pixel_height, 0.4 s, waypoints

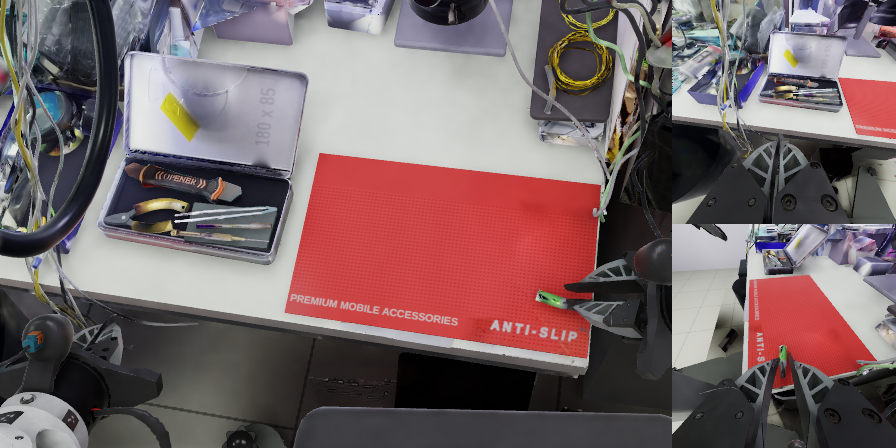R 145 820 316, -71 64 29, 37 0 93, 17. L -297 781 289, 4 64 76, 100 0 -5, 0. Camera 856, -9 89 44, 99 10 0

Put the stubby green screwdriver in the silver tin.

R562302012500502500510 L111325075500500500500
